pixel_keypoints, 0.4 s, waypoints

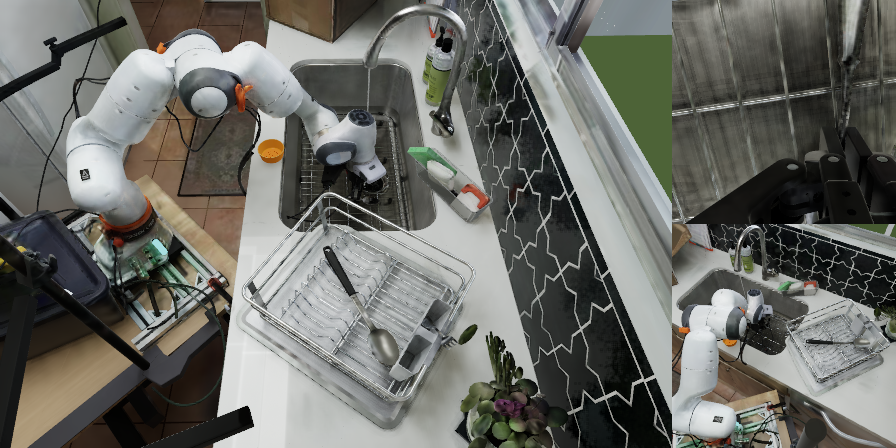R 68 -85 1393, 0 56 83, 15 -82 56, 9. Camera 1127, 0 -57 -82

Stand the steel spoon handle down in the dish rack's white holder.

R519391426517435433517429430
